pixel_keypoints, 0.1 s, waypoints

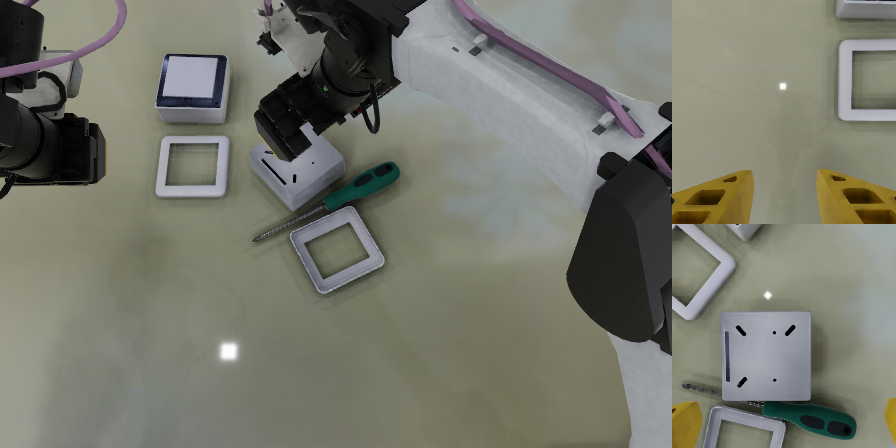R -19 -123 722, -25 14 96, 74 -60 29, 93. L -281 -67 699, -2 5 100, 100 -2 2, 32. Camera 730, 0 -43 -90

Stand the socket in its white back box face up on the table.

R485300537433419531513333529 L184376496263405496210406497
